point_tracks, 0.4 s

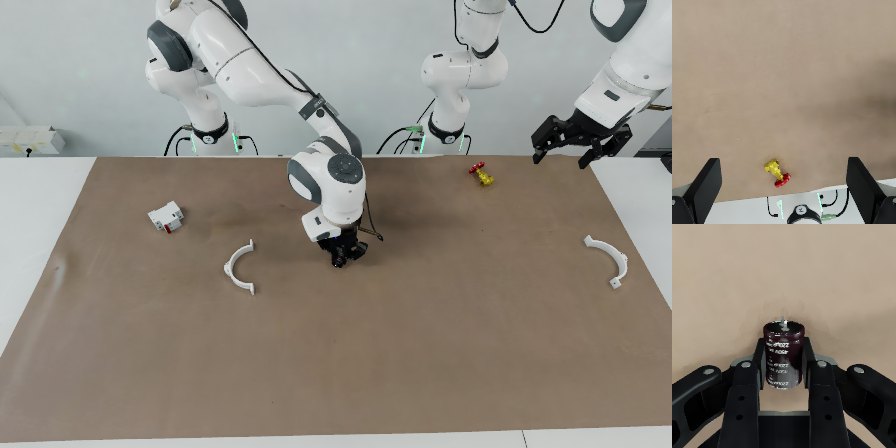R 10 88 1002, -2 58 81, -93 -31 20, 30. L 434 -119 743, -6 50 86, -99 -11 0, 88. Camera 885, 2 -58 -82
0: (341.3, 231.7, 0.904)
1: (348.6, 260.5, 0.997)
2: (331.1, 254.4, 1.006)
10: (597.4, 117.9, 0.640)
11: (530.0, 160.2, 0.743)
12: (584.4, 166.5, 0.743)

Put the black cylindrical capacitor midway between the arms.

0: (341.3, 231.8, 0.904)
1: (352.8, 262.0, 0.994)
2: (327.0, 253.0, 1.009)
